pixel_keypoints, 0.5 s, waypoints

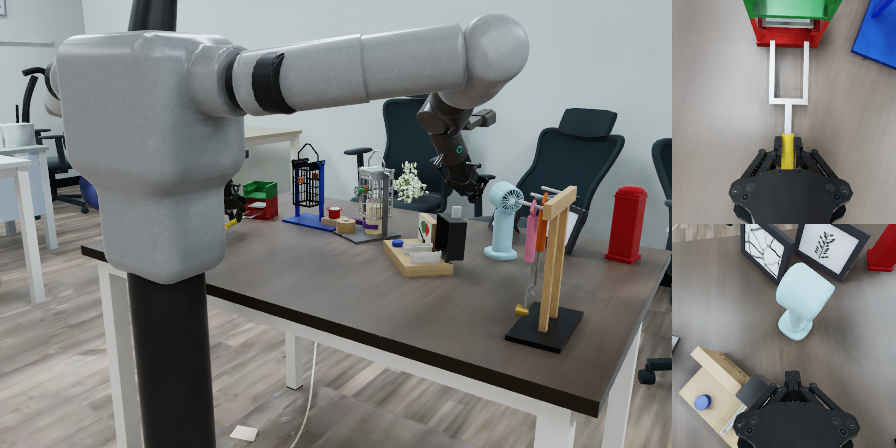R 297 -53 1234, 43 61 66, 75 17 -64, 0. L -271 -16 1549, 15 74 65, 95 8 -31, 14. Camera 417, 0 -97 -26

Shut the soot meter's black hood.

R620416506632471506639473506 L386440493401494495395492492
